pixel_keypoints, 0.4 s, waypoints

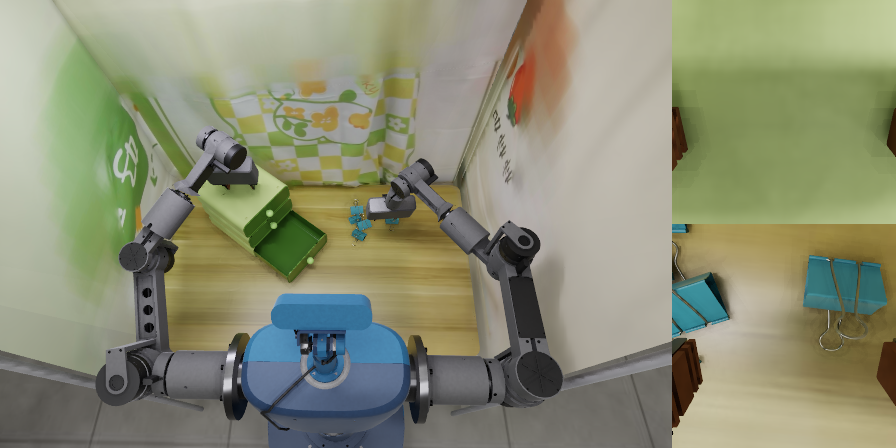R 160 -23 1313, -1 24 97, 100 -7 3, 60. L -284 -113 1200, 3 28 96, 100 0 -3, 68. Camera 1232, -2 -47 -88

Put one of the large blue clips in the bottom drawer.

R561466507547483508568483503 L394418500420443500390443500
